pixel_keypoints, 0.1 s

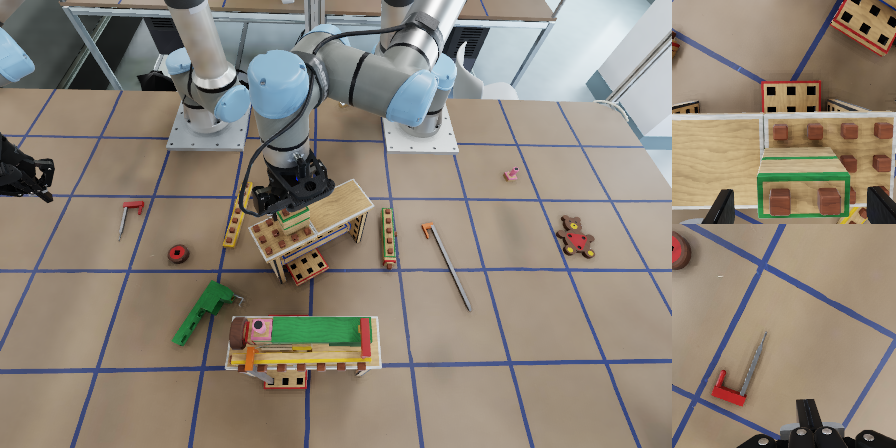R -644 -62 698, -5 50 87, -86 43 -29, 0. L -89 -33 663, -5 49 87, -85 44 -29, 88. Camera 809, 4 -50 -87

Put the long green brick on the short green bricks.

R165404500217456500207461500 L467408450450477466487453454
